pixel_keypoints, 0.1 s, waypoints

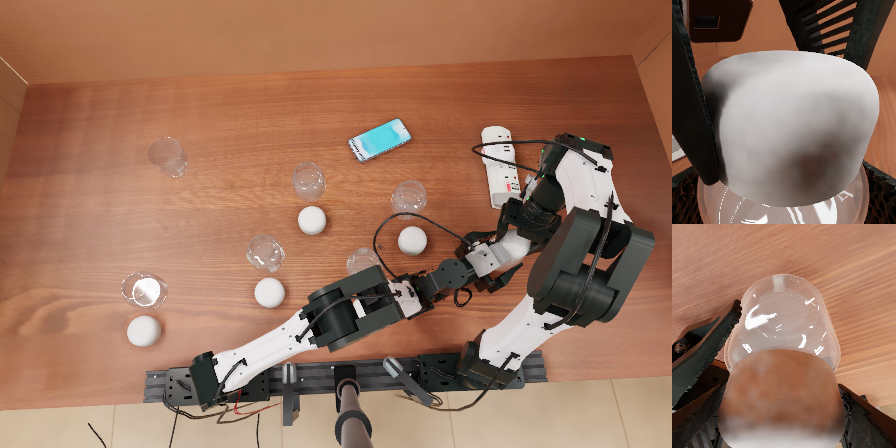R 362 41 874, -11 61 78, 91 37 -16, 62. L 361 57 917, 89 -41 19, 45 84 -31, 76. Camera 930, -1 -33 -94

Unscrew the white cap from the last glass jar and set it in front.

R712463465667514467701532470 L621576500679564503656514499
